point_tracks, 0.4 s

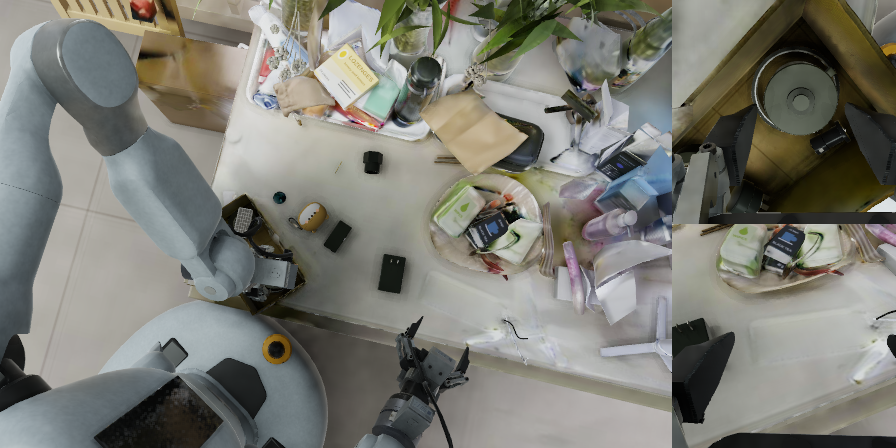R 204 203 1062, 46 -58 67, 83 55 -9, 98. L -133 103 1152, 14 14 98, -14 98 -12, 62. Camera 1220, -1 -13 -99
0: (421.3, 381.0, 0.981)
1: (418.1, 314.1, 1.067)
2: (471.4, 350.3, 1.056)
10: (253.8, 271.2, 1.035)
11: (267.5, 294.7, 1.148)
12: (273.8, 254.9, 1.157)

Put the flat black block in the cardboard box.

10: (268.0, 260.9, 0.992)
11: (283.7, 286.2, 1.104)
12: (281.1, 245.2, 1.116)
